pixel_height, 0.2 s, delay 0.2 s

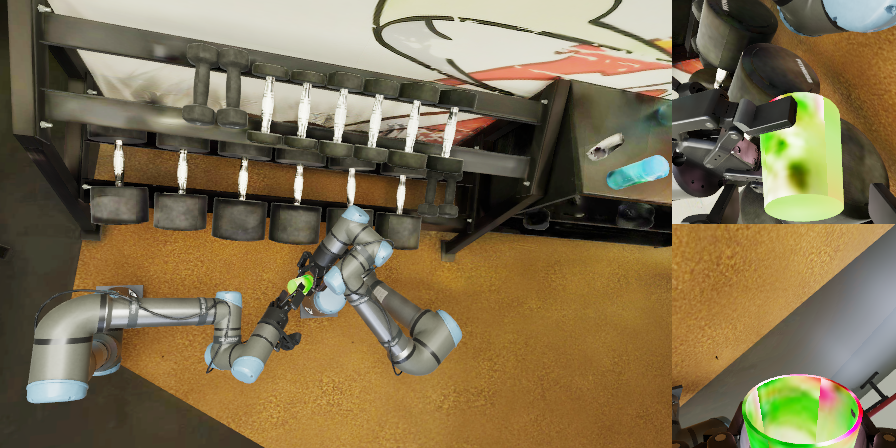R 241 1322 43, -41 58 -70, 47 -53 -71, 64. L 205 1292 38, 49 49 72, -49 84 -24, 84. Camera 1757, 25 95 19, 97 -26 0

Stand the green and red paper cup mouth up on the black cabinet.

R308284440507500497460 L285303499500500500499
